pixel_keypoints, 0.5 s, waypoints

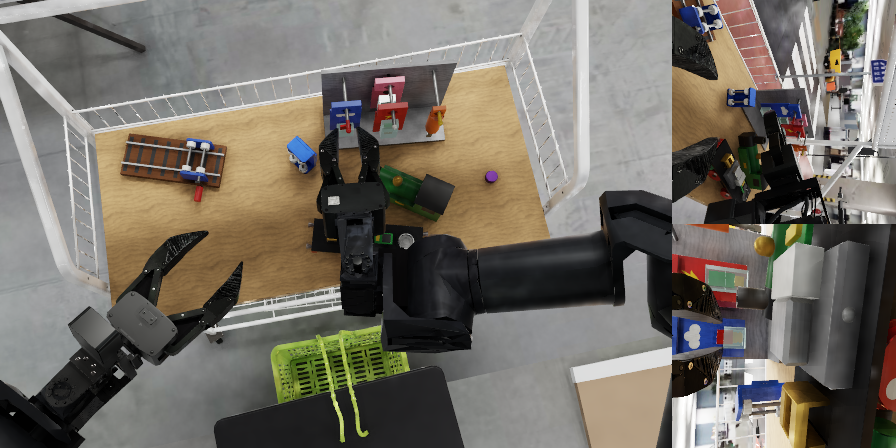R 17 -127 903, -4 -79 62, -100 8 3, 26. L -147 33 834, 62 -67 41, 77 62 -15, 64. Camera 979, 0 -23 -97

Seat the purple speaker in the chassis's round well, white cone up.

R518488476531386478495390478 L322637500414570500364506500
